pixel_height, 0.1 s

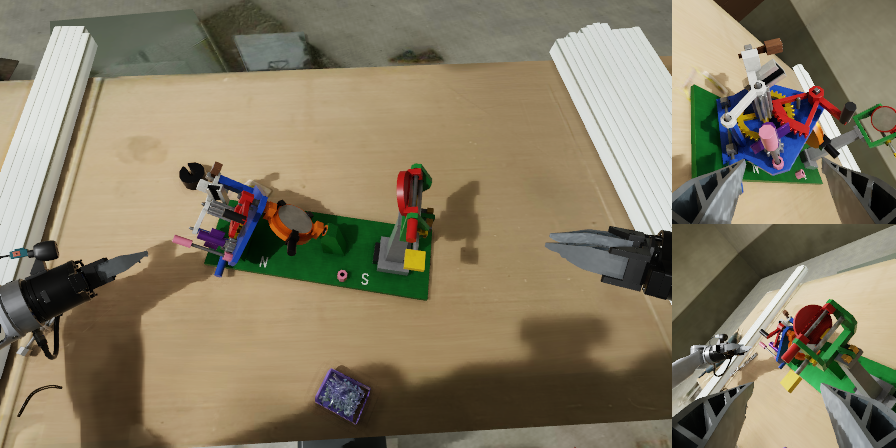R 251 416 190, -83 35 43, 55 62 56, 42. L -314 610 251, 80 23 55, 47 -82 -34, 49. Camera 757, 0 89 46, 100 0 0

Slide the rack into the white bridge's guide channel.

R559242341500500500499 L130273118497500524501
